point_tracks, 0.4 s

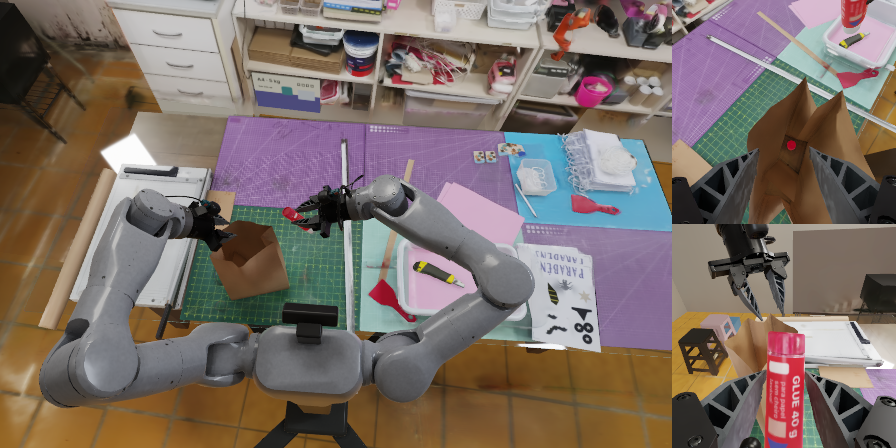R -103 -18 1031, -92 16 35, 5 -86 51, 29. L -279 18 1045, 46 11 88, 55 75 -38, 41. Camera 1337, 2 -47 -88
0: (339.1, 209.0, 0.989)
1: (294.8, 225.2, 1.018)
2: (296.6, 208.9, 1.043)
10: (193.1, 226.2, 0.940)
11: (234.1, 240.0, 1.034)
12: (223.7, 222.3, 1.057)

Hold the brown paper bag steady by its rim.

0: (329.3, 207.4, 0.967)
1: (282.0, 219.5, 0.983)
2: (282.2, 209.9, 0.996)
10: (183.1, 220.1, 0.941)
11: (223.2, 229.6, 1.041)
12: (213.7, 217.5, 1.058)
